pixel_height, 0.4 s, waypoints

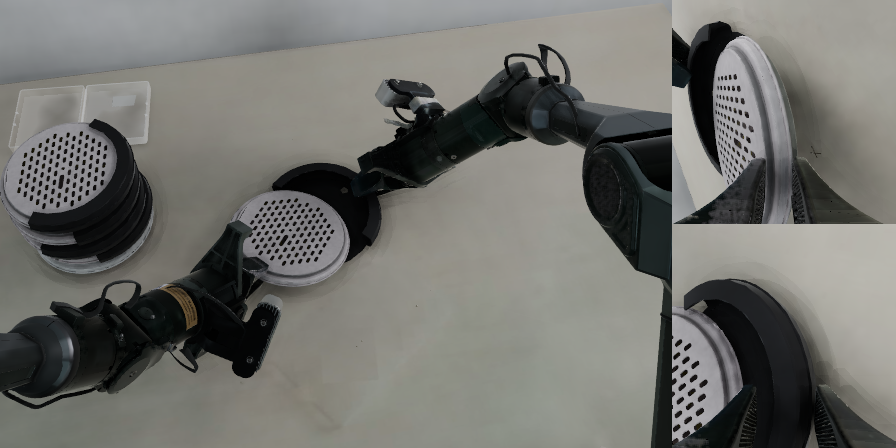R 44 677 458, -66 75 4, 69 59 42, 33. L -95 653 319, 44 64 62, -37 77 -52, 16. Camera 709, 0 86 51, 100 0 0

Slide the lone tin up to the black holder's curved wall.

R369186032500499499501 L255286037500501501516
